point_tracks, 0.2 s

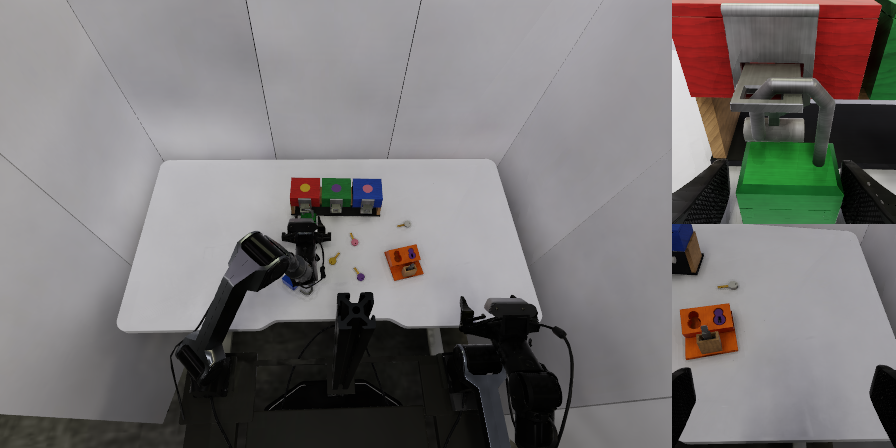R 329 169 782, 2 -47 88, 100 -4 -4, 101. L -88 -10 1120, -2 -66 75, 100 1 3, 62. Camera 1003, 2 -50 -86
0: (510.7, 344.5, 0.676)
1: (459.8, 303.0, 0.784)
2: (516.3, 301.4, 0.780)
10: (305.9, 248.1, 1.030)
11: (320.9, 220.8, 1.122)
12: (294.3, 220.6, 1.119)

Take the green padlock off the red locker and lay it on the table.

10: (306.1, 248.2, 1.032)
11: (321.3, 221.6, 1.125)
12: (294.9, 221.2, 1.123)
